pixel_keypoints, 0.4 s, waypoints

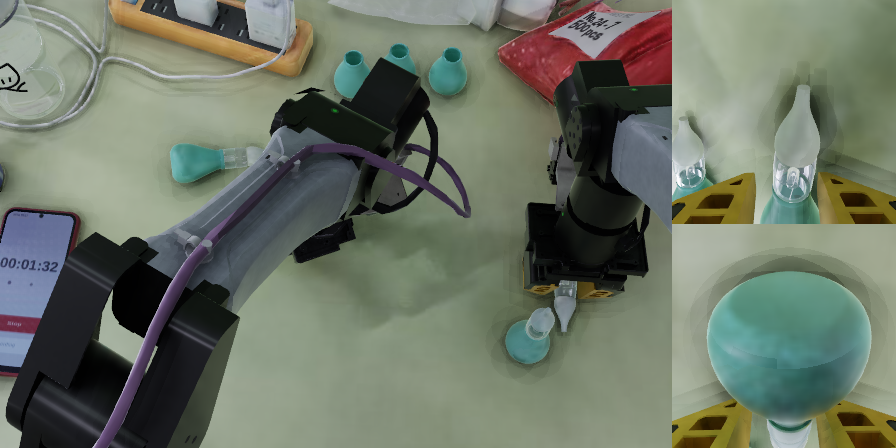R 219 58 832, -2 54 84, 100 9 -4, 29. L -46 -13 850, -29 12 95, 31 95 -2, 27. Camera 801, 0 -39 -92

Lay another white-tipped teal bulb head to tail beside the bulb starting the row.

R762495497710593498745597499 L460451424454501441438436440
